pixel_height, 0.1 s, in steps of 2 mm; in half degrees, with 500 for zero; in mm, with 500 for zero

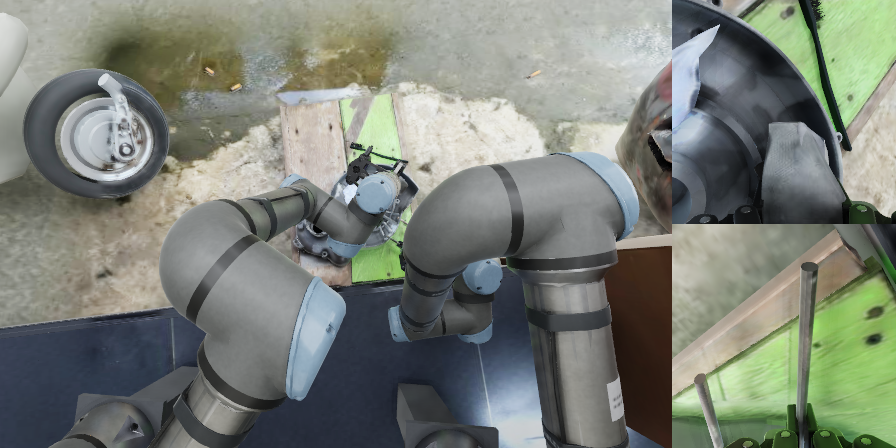R 153 983 66, -39 88 25, -55 0 -84, 7. L 120 959 245, 22 92 32, 54 -38 75, 46. Camera 1192, -4 99 13, 100 4 0

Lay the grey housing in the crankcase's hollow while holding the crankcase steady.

R402246105500500500493 L390184109500500500460
